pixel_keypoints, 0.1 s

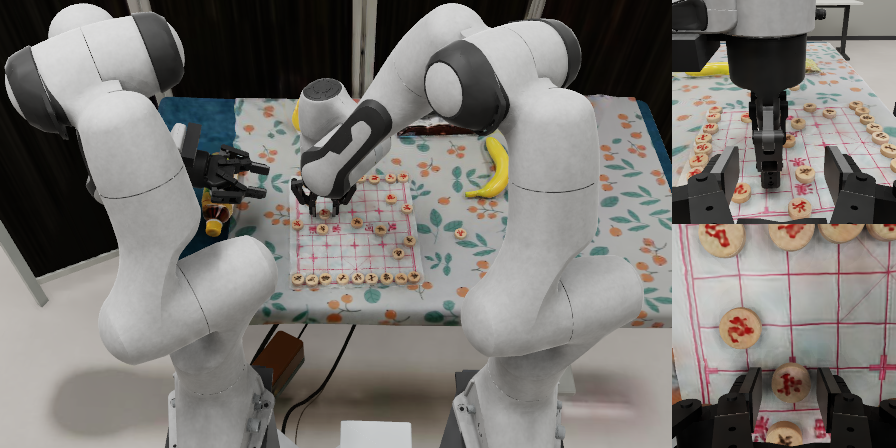R -25 -32 1479, 0 62 78, 100 0 0, 34. L -151 -86 1397, 97 18 17, -4 79 -62, 52. Camera 1162, 0 -62 -78

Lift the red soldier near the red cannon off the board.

R488420501484477500493477500 L365419500423458499427415501
